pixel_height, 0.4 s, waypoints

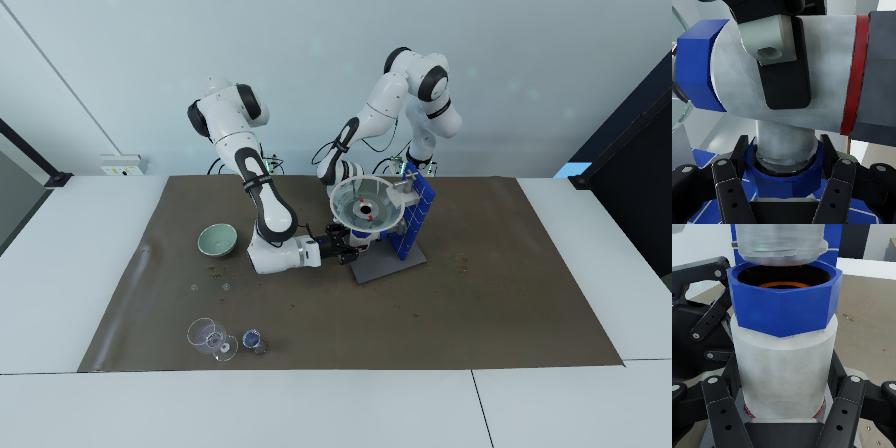R 94 730 473, 91 18 36, 37 -1 -93, 66. L 154 716 491, 43 -31 -85, 12 95 -29, 64. Camera 878, 2 81 59, 100 -2 0

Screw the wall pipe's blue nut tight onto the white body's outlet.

R362237144501500501460 L375234158524506509460
